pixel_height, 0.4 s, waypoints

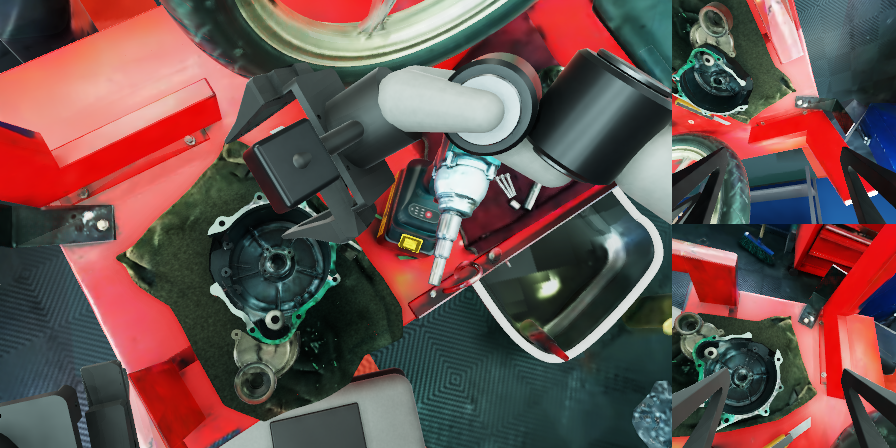R -20 382 132, -70 69 -21, -53 -29 79, 89. L -157 347 -36, -8 95 31, -98 -1 -21, 89. Camera 651, 10 96 25, 100 -10 0

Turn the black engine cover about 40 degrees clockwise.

R240253216500492473500 L047401304500500500499
